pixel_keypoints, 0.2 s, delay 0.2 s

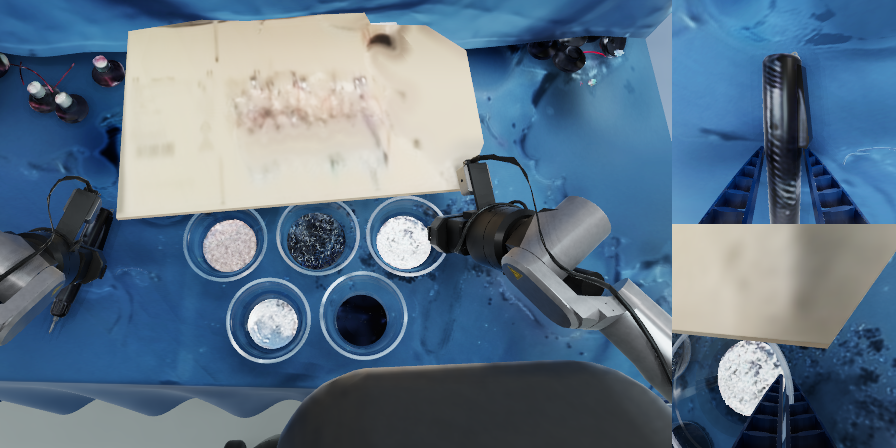R 177 9 880, -30 -9 95, 95 -13 29, 2. L -439 56 894, -16 -3 99, 93 33 16, 39. Camera 899, 0 -30 -96

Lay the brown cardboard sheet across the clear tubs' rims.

R642521503589512498616505508 L224560504270559505227539502
